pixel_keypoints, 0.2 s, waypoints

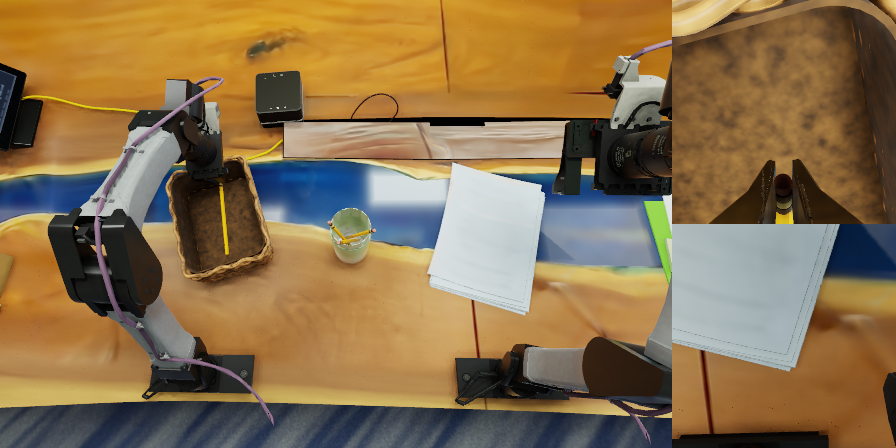R 387 -60 590, 6 -9 99, 100 2 -6, 87. L -258 -102 852, 5 6 100, 99 -10 -5, 6. Camera 851, -4 -37 -93

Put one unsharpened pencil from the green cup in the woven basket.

R807440500 L364427537389447531380448530
